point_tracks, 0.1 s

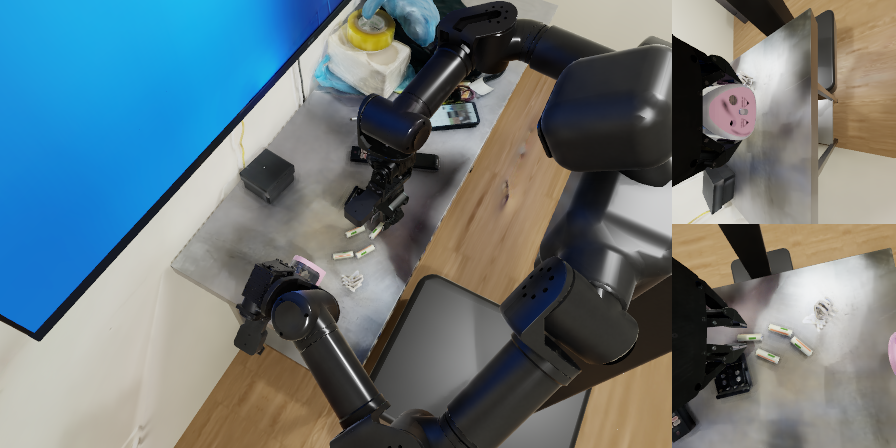R 108 -8 1162, -5 54 84, -74 -59 34, 26. L -75 126 1044, 26 4 96, -86 -43 25, 77. Camera 1059, 0 -50 -87
0: (387.8, 190.7, 1.061)
1: (388.5, 226.3, 1.154)
2: (373.7, 215.0, 1.170)
10: (280.1, 287.4, 0.928)
11: (282.1, 272.5, 1.056)
12: (320.2, 293.4, 1.031)

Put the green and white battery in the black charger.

0: (386.2, 194.3, 1.071)
1: (387.3, 229.1, 1.164)
2: (372.2, 218.3, 1.179)
10: (280.0, 287.5, 0.928)
11: (284.7, 274.0, 1.054)
12: (317.4, 291.9, 1.033)
